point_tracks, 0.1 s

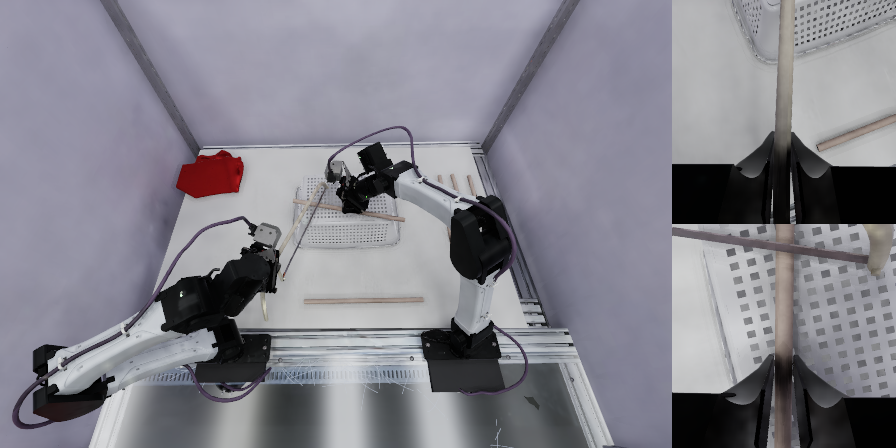R 28 -50 885, -68 24 70, 21 -84 50, 14. L -147 100 710, 30 -40 87, 94 29 -19, 10. Camera 860, -2 -51 -86
0: (375.5, 195.5, 0.802)
1: (344.0, 212.1, 0.877)
2: (346.2, 203.1, 0.893)
10: (248.4, 294.6, 0.605)
11: (281.5, 266.8, 0.707)
12: (270.3, 262.9, 0.713)

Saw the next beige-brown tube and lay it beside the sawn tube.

0: (375.5, 195.5, 0.802)
1: (344.5, 210.2, 0.880)
2: (345.8, 204.9, 0.890)
10: (253.8, 289.3, 0.609)
11: (283.7, 261.1, 0.711)
12: (276.3, 258.7, 0.715)
